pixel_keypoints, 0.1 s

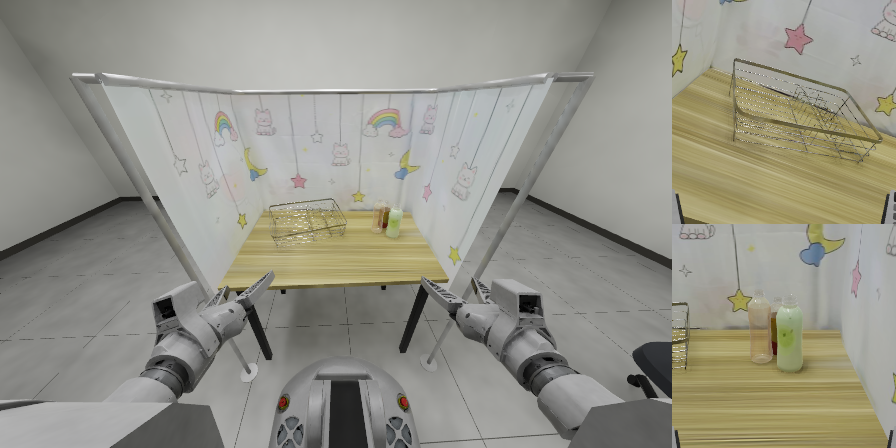R 293 149 496, 3 -23 97, 100 1 -2, 119. L -225 151 494, 2 -24 97, 94 -33 -10, 119. Base. Camera 650, -1 -84 -54

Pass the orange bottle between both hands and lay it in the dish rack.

R645633500583585500640586500 L386635501 B509502500
